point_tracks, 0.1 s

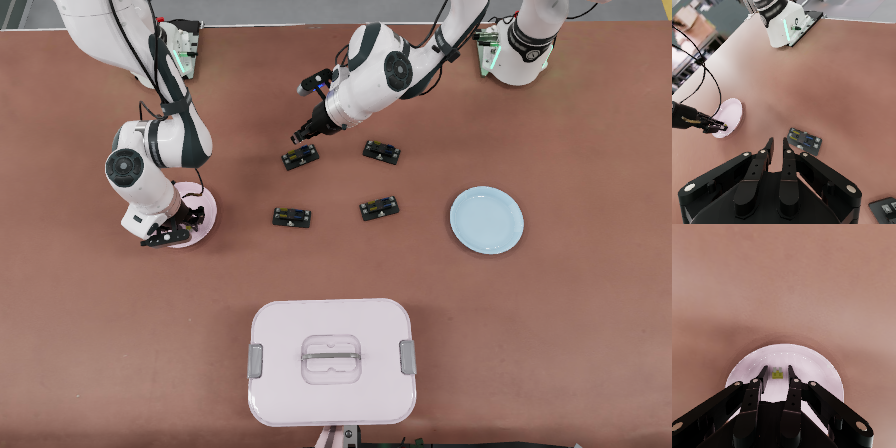R -385 11 1090, 0 33 94, -97 22 -8, 35. L -91 -213 1027, -58 17 79, 62 -53 57, 18. Camera 1034, -2 -35 -94
0: (170.5, 211.5, 0.977)
1: (198.4, 225.9, 1.092)
2: (177.2, 230.6, 1.088)
10: (326.7, 119.1, 0.931)
11: (304.1, 134.0, 1.038)
12: (293.6, 140.4, 1.016)

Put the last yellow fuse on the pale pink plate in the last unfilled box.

0: (170.9, 211.5, 0.979)
1: (199.2, 226.7, 1.093)
2: (178.1, 231.3, 1.089)
10: (326.7, 119.1, 0.931)
11: (304.1, 134.1, 1.037)
12: (293.7, 140.4, 1.016)
